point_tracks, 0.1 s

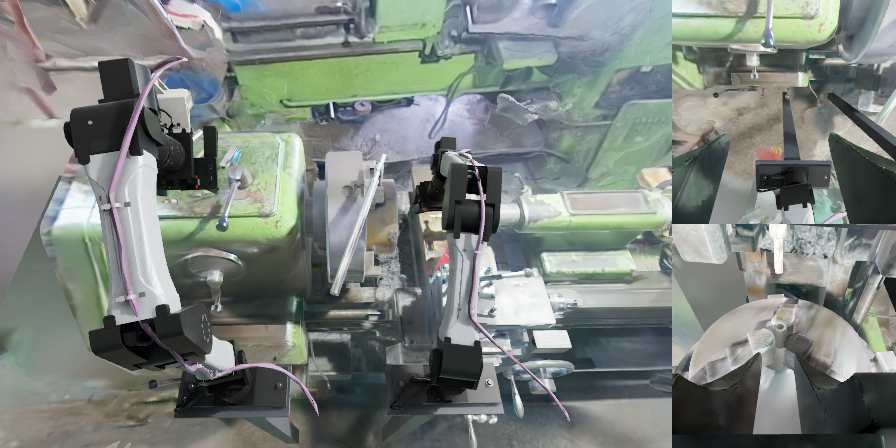R 242 -49 1177, 0 40 92, 1 92 -40, 28. L -254 -64 695, 1 2 100, 100 -4 0, 87. Camera 1089, -2 -53 -85
0: (427.0, 187.3, 1.067)
1: (417.9, 199.9, 1.187)
2: (419.4, 214.5, 1.167)
10: (158.2, 177.0, 0.575)
11: (220.1, 185.4, 0.695)
12: (158.4, 188.1, 0.695)

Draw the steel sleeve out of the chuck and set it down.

0: (424.4, 190.1, 1.085)
1: (415.7, 201.9, 1.205)
2: (417.2, 216.6, 1.185)
